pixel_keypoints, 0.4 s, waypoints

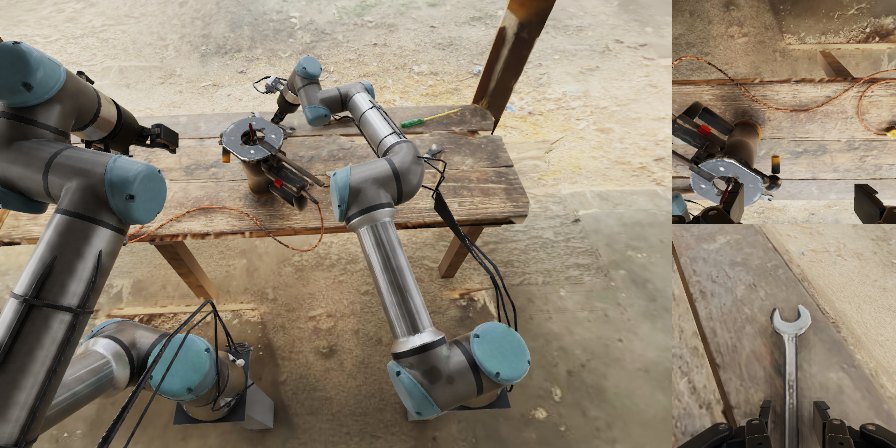R -216 -368 1340, -45 29 85, 41 -77 48, 38. L -366 -148 734, 0 8 100, -100 4 0, 88. Camera 947, 0 -54 -84

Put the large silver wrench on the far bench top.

R452322504439352511442347497
